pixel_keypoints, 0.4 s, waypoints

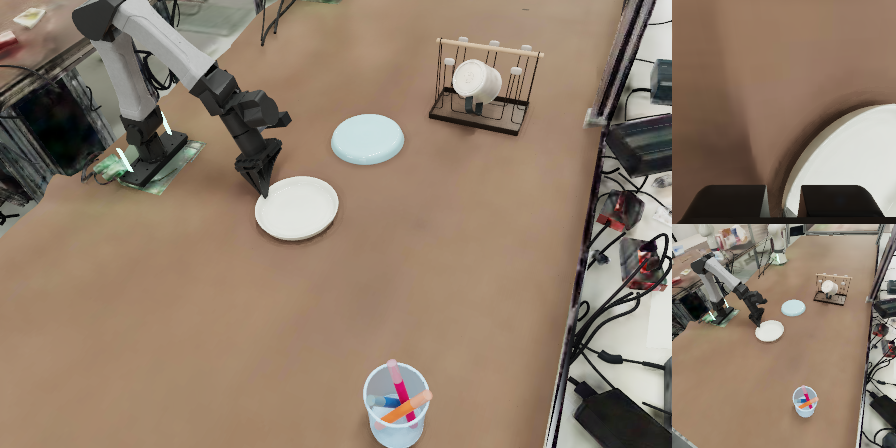R -165 -69 1080, 40 73 56, 78 6 -62, 1. Camera 768, -10 -66 -75

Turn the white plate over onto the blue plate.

R397340460429408456431409457
